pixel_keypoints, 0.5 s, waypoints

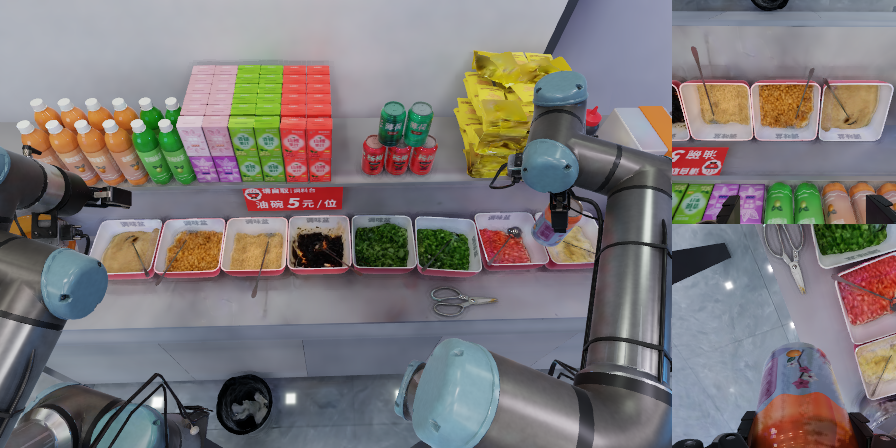R 468 -16 846, 38 63 67, 33 -77 54, 66. L -444 -39 778, -3 9 100, -100 3 -3, 88. Camera 1170, 2 -57 -82

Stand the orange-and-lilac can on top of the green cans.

R681308531689388545681355534
